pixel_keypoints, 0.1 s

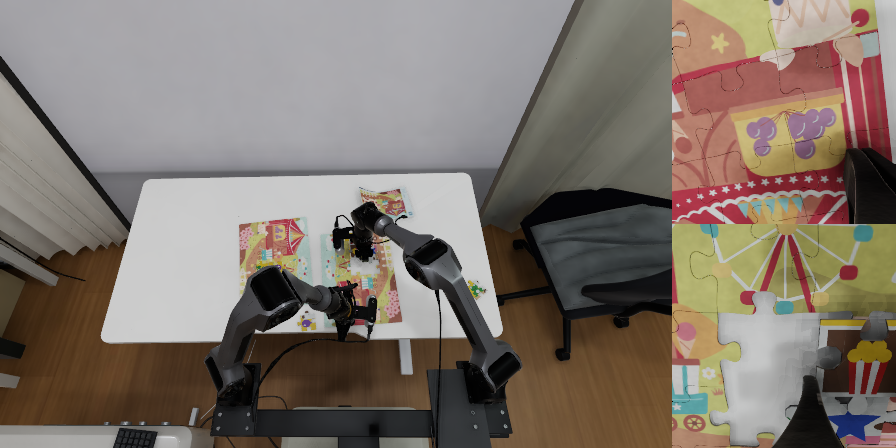R 83 82 1240, 2 49 87, -7 -87 49, 52. L 39 281 1138, 19 39 90, -12 92 -38, 0. Camera 1144, -2 -50 -87

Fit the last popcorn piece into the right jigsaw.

R527514504527553505524527501 L505633509511650508512640508
